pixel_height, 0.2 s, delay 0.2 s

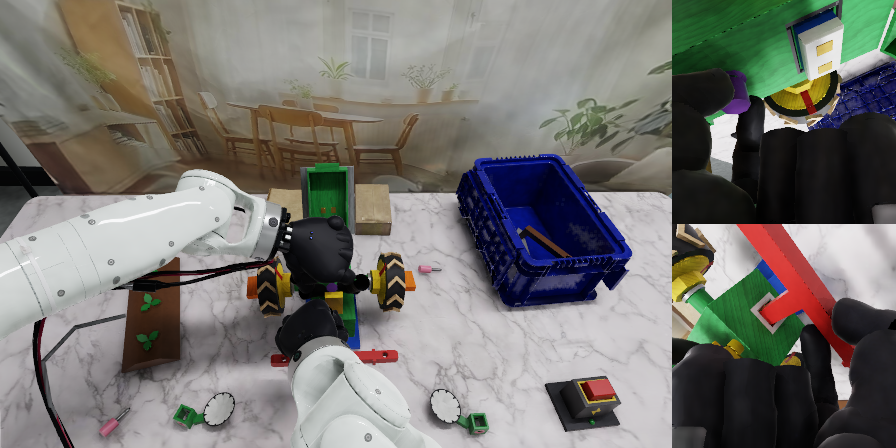R -35 594 278, -1 100 2, 19 2 -98, 12, tips -9 -147 192, 0 -158 183, -30 -137 94, -13 -136 82, 2 -128 80. L -4 548 366, 5 99 -15, 95 0 31, 14, tips -26 155 182, -18 166 176, -29 139 86, -18 136 76, 1 130 70. Camera 715, 0 73 68, 100 0 0

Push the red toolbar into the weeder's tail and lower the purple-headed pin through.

R313358121500500500522t492510505i495489508 L333292165500500500521t492492505i494510506
